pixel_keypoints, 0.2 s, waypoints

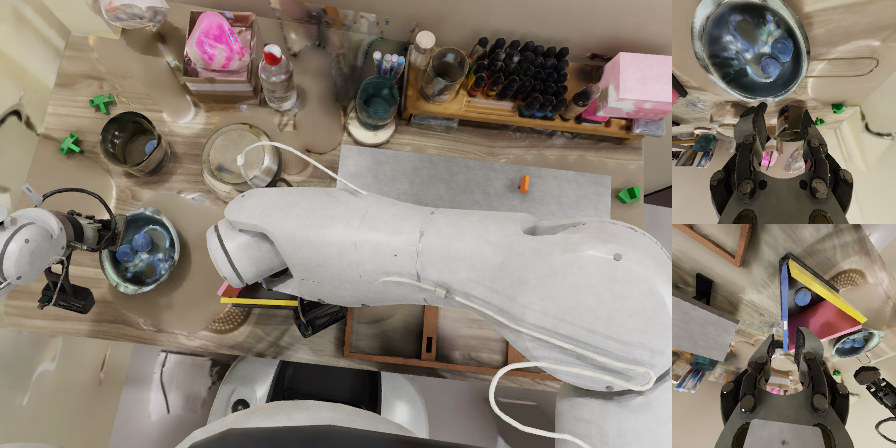R -82 57 746, -1 17 99, -88 46 -8, 27. L -390 4 801, 4 -8 100, -97 -25 2, 43. Camera 913, 0 -17 -99

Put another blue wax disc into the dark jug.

R439541499463542499434565499 L255541568278518559313538556
